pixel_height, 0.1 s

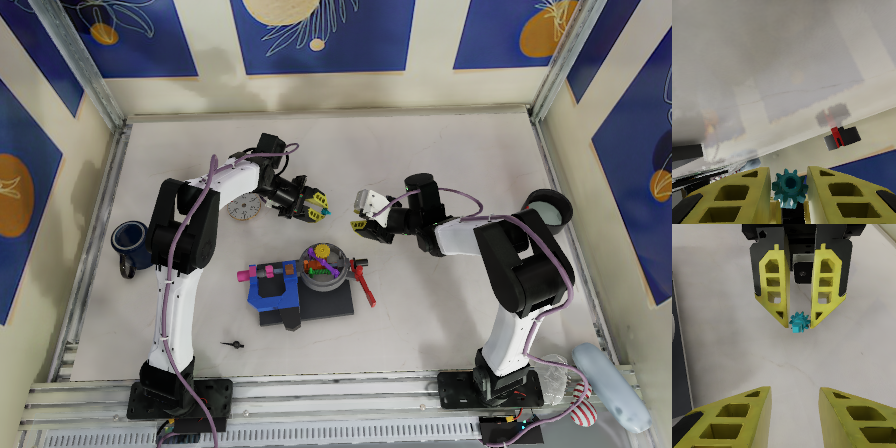R 37 892 542, -81 46 35, 26 -25 93, 23. L -41 923 580, 79 61 -8, 33 -31 89, 17. Camera 977, -1 86 51, 100 1 0

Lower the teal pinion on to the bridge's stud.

R354211096508503502501 L329208067495499492483
